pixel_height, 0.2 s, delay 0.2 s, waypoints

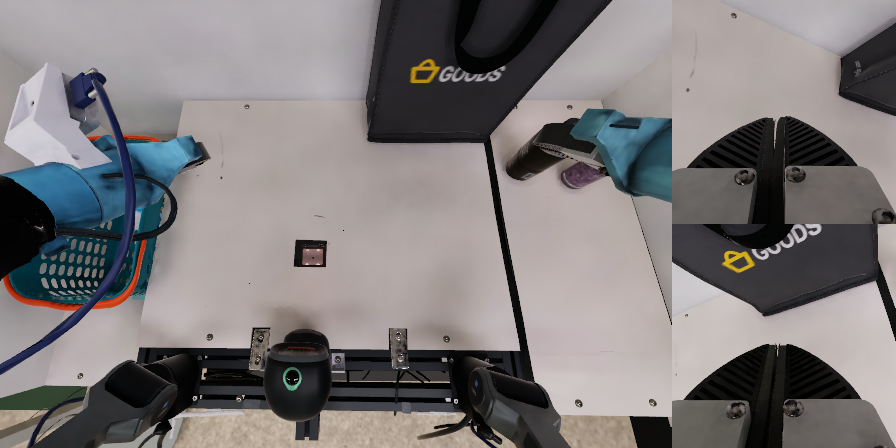R 250 277 182, -21 71 68, 91 40 -13, 0. L -188 314 184, 23 70 67, 90 -42 12, 0. Camera 583, -1 96 28, 100 1 0

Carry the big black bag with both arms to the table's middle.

R563095302499515531500 L257120261496492470500
